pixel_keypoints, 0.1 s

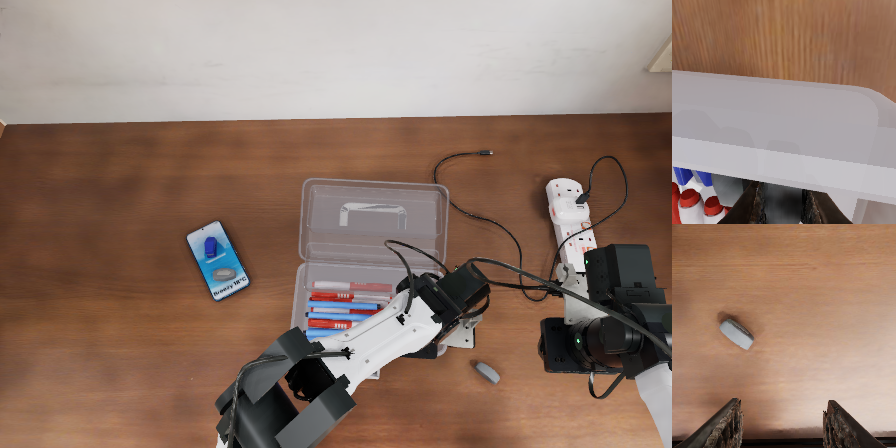R 316 178 688, 2 31 95, 100 2 -3, 38. L 128 185 854, 1 27 96, -6 96 -27, 15. Camera 878, -2 -45 -89

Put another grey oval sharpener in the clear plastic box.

R762678500698686500743688500 L583647499573676497573635501
